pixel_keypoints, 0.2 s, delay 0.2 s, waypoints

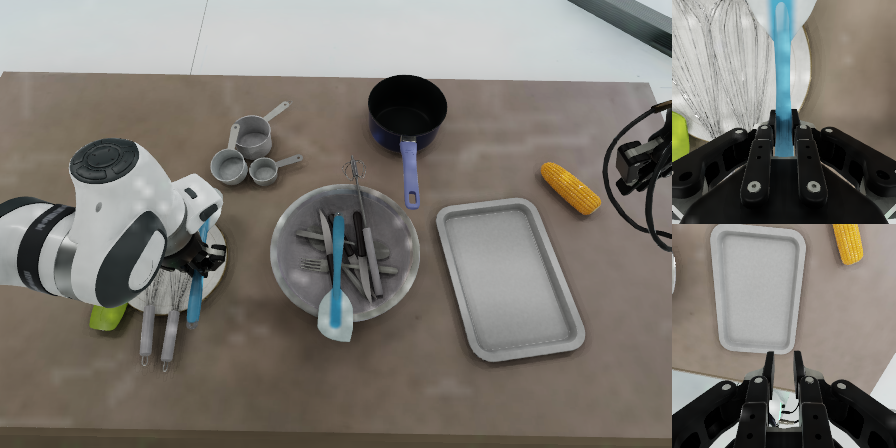R 388 -54 560, 0 45 89, 98 -20 10, 20. L -243 83 762, 0 44 90, 100 0 0, 18. Camera 790, 0 -45 -89

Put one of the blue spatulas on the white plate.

R862349499782443499810436499 L354537559379574550368574550
